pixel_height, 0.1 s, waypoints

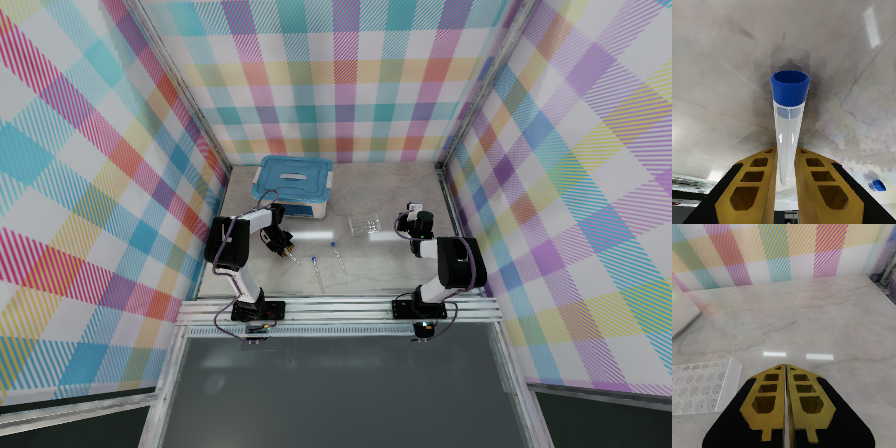R 280 877 559, -17 44 88, 98 13 12, 0. L -229 950 417, 20 96 -18, 68 0 73, 14. Camera 963, -1 86 51, 100 2 0

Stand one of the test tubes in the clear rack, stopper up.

R403215085500499500500 L286251028503508499493
